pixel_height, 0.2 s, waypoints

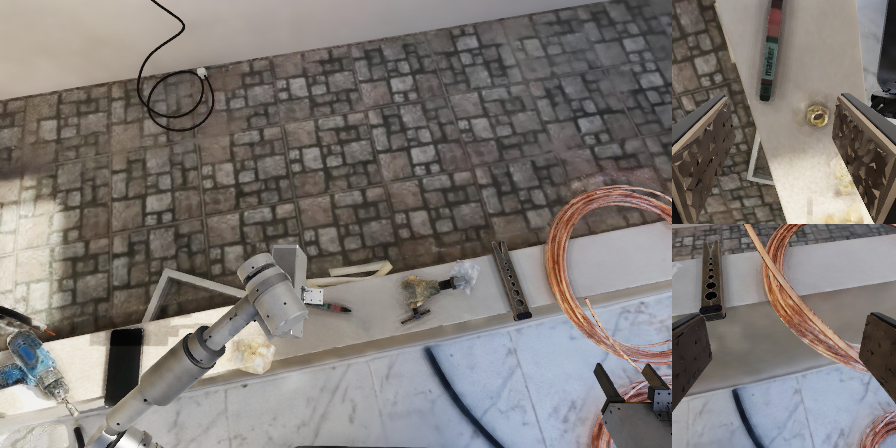R 505 822 20, 2 62 78, 100 -1 -1, 78. L -84 851 154, 11 99 2, -4 3 -100, 50. Camera 972, -2 93 35, 100 2 0

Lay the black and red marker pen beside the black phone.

R624374147500500500500 L321297094498517505497
